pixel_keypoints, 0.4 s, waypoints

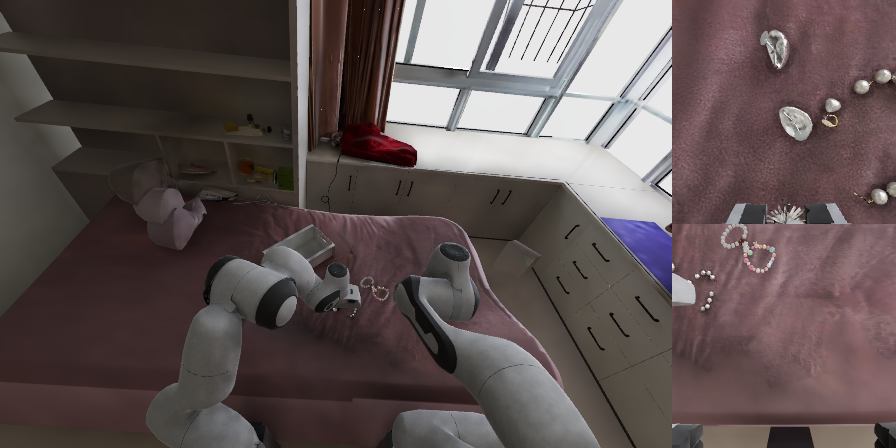R 269 256 874, -4 68 73, 100 7 0, 78. L -3 352 1172, -3 69 73, 100 4 1, 18. Camera 1148, 3 -71 -71

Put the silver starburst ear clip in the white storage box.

L480546545484571542478573538
